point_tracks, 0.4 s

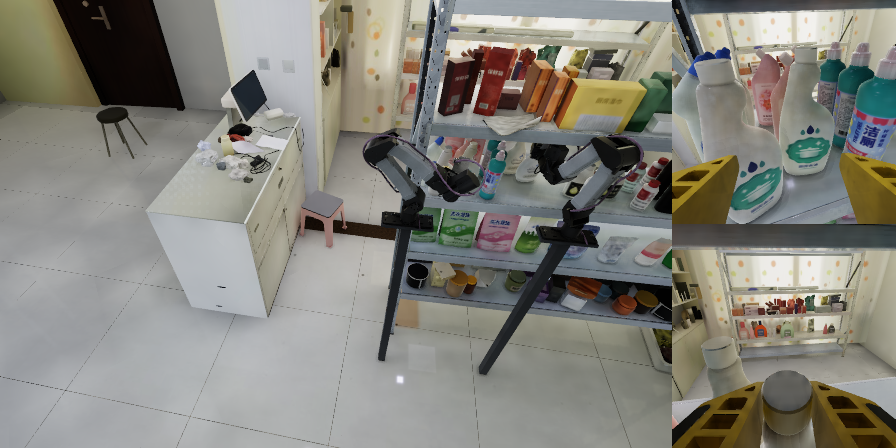R 888 -347 1568, 27 -68 68, 96 18 -20, 29. L 488 -209 1457, 39 -57 72, 92 29 -27, 72. Camera 1031, 0 -72 -69
0: (545.5, 159.1, 1.486)
1: (536.0, 142.7, 1.573)
2: (548.4, 144.3, 1.563)
10: (453.4, 186.6, 1.370)
11: (469.8, 174.7, 1.445)
12: (446.5, 168.9, 1.470)

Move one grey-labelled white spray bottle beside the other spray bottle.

0: (546.6, 159.7, 1.488)
1: (538.3, 143.6, 1.575)
2: (550.2, 145.3, 1.564)
10: (453.4, 186.6, 1.370)
11: (469.8, 174.6, 1.445)
12: (446.4, 168.9, 1.470)
